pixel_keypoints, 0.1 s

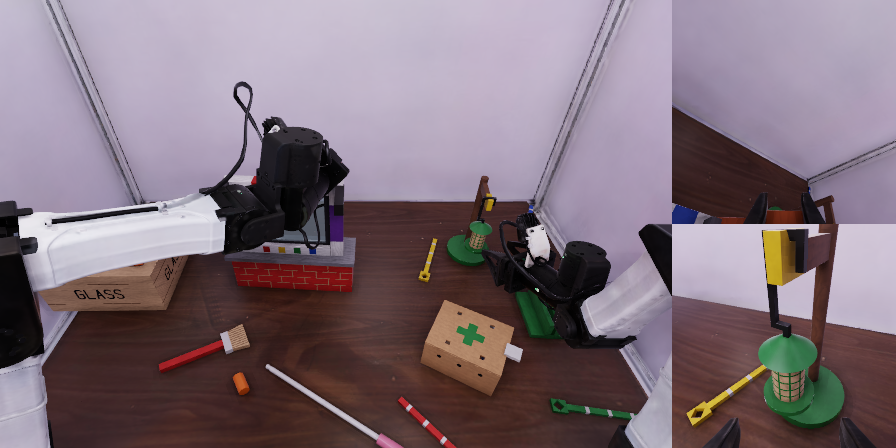R 340 55 797, -36 -43 83, 93 -25 27, 61. L -15 -111 659, 25 -50 83, 65 -54 -53, 21. Camera 663, -1 -77 -64

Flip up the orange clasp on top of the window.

R709588500645548499679531501 L459449496490390492481414492
